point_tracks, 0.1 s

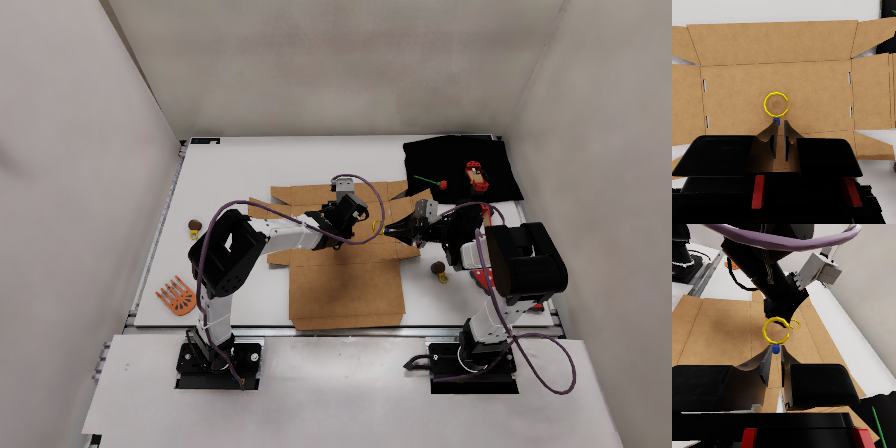R 140 16 952, -98 -11 14, 15 -94 31, 10. L 8 2 1051, 4 -30 95, 100 0 -4, 10. Camera 946, -2 -54 -84
0: (436.7, 235.5, 0.935)
1: (389.1, 235.5, 0.947)
2: (390.3, 224.6, 0.957)
10: (337.1, 238.9, 0.936)
11: (343.8, 224.7, 1.050)
12: (333.4, 224.7, 1.051)

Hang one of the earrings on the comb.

0: (436.7, 235.5, 0.935)
1: (389.3, 233.7, 0.949)
2: (390.1, 226.4, 0.955)
10: (338.5, 242.3, 0.958)
11: (341.2, 228.7, 1.073)
12: (334.4, 228.7, 1.073)
